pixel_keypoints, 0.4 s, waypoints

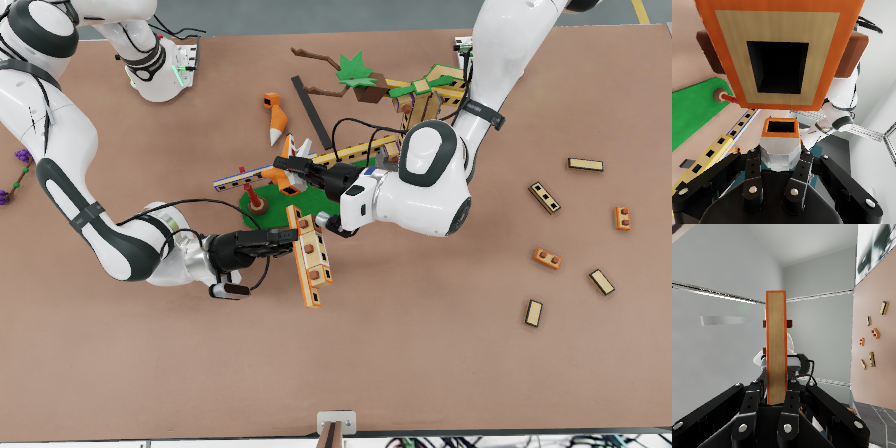R -73 25 737, 91 -20 -36, 41 25 88, 32. L -98 -111 791, -84 -28 47, -41 -24 -88, 53. Camera 1046, -2 -34 -94

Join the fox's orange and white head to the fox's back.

R410538499461521519467524482 L503431501448408524456417479
